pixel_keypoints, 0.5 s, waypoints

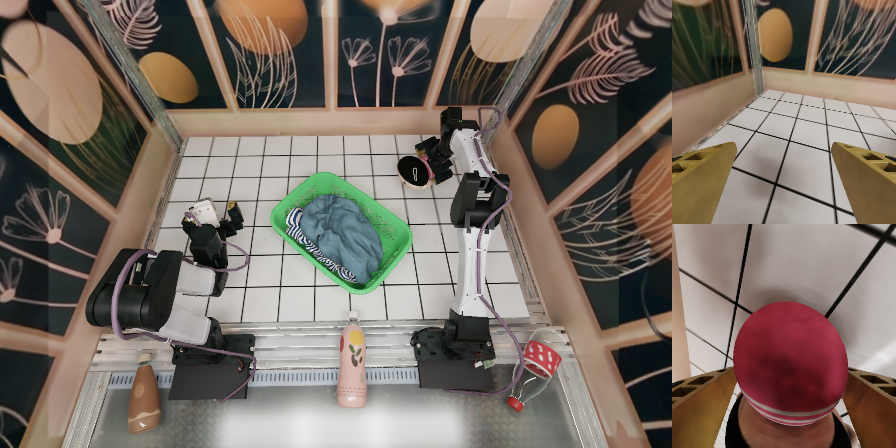R 316 -198 1041, -11 21 97, 45 88 -14, 93. L -349 -39 856, -30 -73 61, 95 -29 12, 93. Camera 849, 0 -50 -87

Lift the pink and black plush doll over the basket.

R606392505582396505598436504 L380528500
